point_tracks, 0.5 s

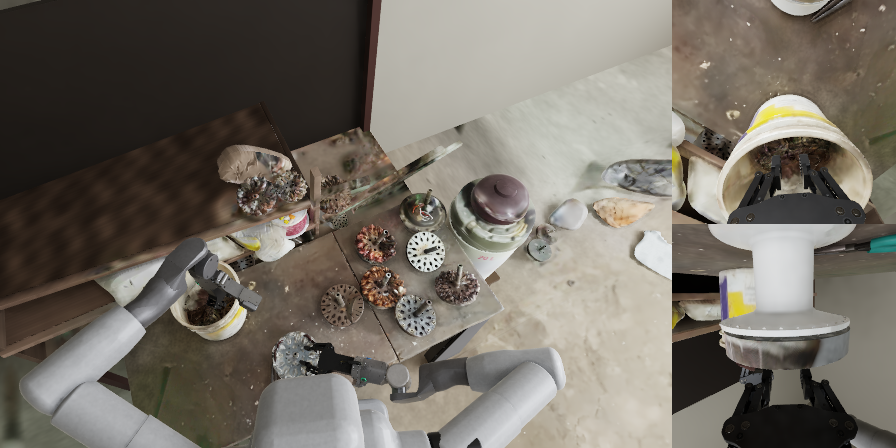R -80 358 1097, -93 -10 34, -27 84 -48, 32. L -302 206 1106, 2 50 86, -41 79 -45, 20. Camera 1276, -1 -50 -87
0: (348.2, 365.7, 1.056)
1: (309.2, 346.5, 1.109)
2: (303.5, 365.4, 1.084)
10: (213.3, 282.9, 1.003)
11: (221.6, 305.9, 1.097)
12: (229.4, 292.9, 1.115)

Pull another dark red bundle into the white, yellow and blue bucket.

0: (356.4, 368.1, 1.049)
1: (316.7, 348.9, 1.102)
2: (311.2, 368.0, 1.077)
10: (234.9, 289.3, 0.980)
11: (240.8, 312.2, 1.075)
12: (249.1, 299.0, 1.093)
